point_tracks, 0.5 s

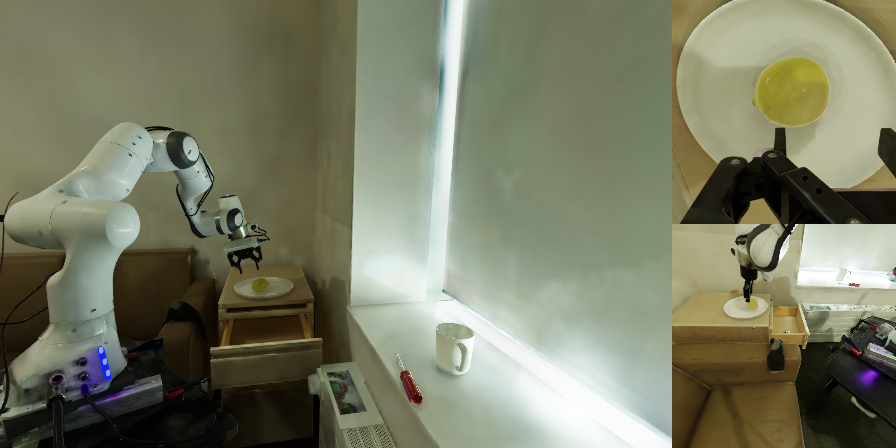R -380 203 1453, 15 92 37, -97 21 -13, 69. Camera 520, 2 -99 -14
0: (242.7, 245.8, 1.408)
1: (259.7, 267.8, 1.459)
2: (239.4, 272.4, 1.447)

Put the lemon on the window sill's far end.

0: (252.6, 245.1, 1.376)
1: (267.8, 267.7, 1.441)
2: (242.3, 270.1, 1.421)
